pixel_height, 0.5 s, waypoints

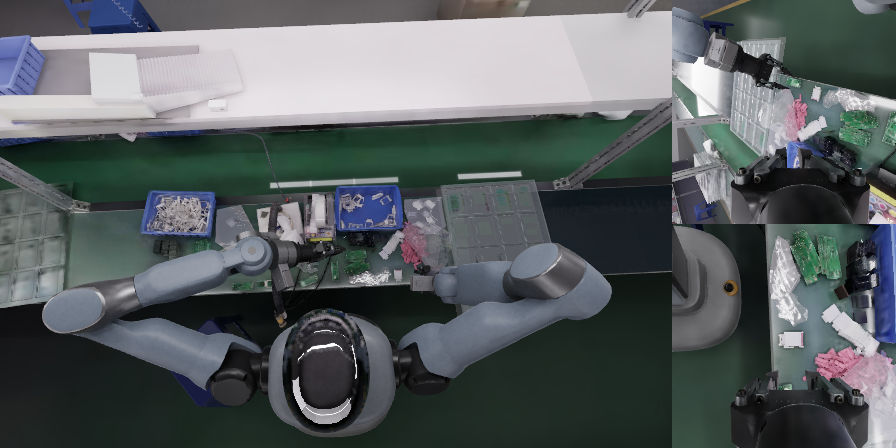R 276 1201 195, -11 97 22, 0 -22 97, 35. L 13 991 243, 74 64 21, -62 77 -18, 16. Camera 1287, 0 95 31, 100 0 0

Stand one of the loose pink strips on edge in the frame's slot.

R416278088500500499501 L342250296501501500501
